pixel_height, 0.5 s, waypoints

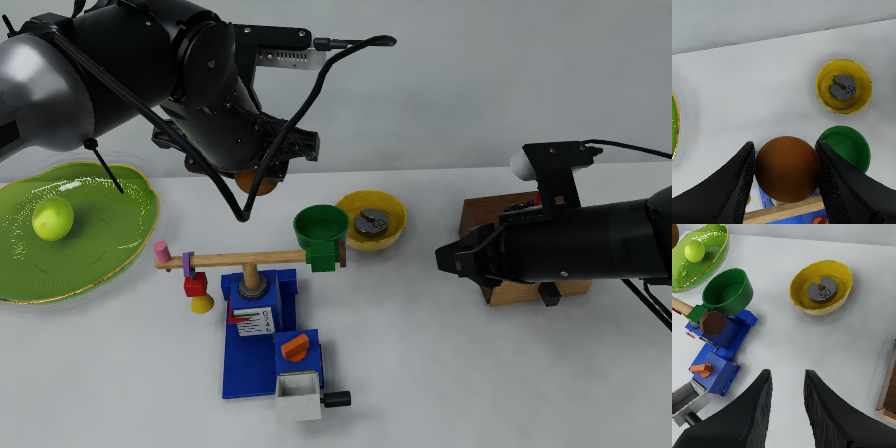R 108 418 359, -60 64 48, 78 35 51, 22. L -88 353 421, 9 86 50, 99 -1 -16, 41. Camera 540, -2 72 69, 100 3 0

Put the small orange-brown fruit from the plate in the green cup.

R458254122500500500501 L302179177498502501495
